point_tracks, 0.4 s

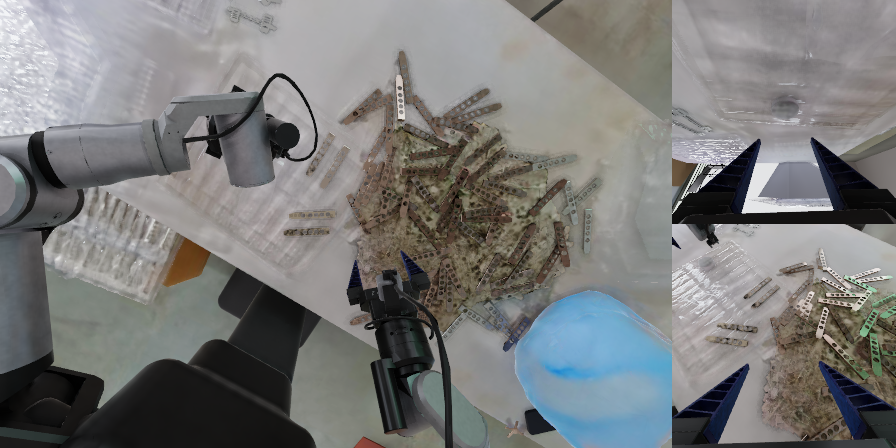R 96 79 651, -15 -75 64, 98 -22 -3, 103. L -245 -226 634, -39 -36 85, -46 87 16, 75. Camera 756, 0 18 -98
0: (394.0, 310.0, 0.573)
1: (352.3, 265.1, 0.652)
2: (406.3, 253.4, 0.649)
10: (227.2, 124.0, 0.532)
11: (214.3, 140.2, 0.642)
12: (231.8, 99.3, 0.626)

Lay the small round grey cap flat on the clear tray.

done
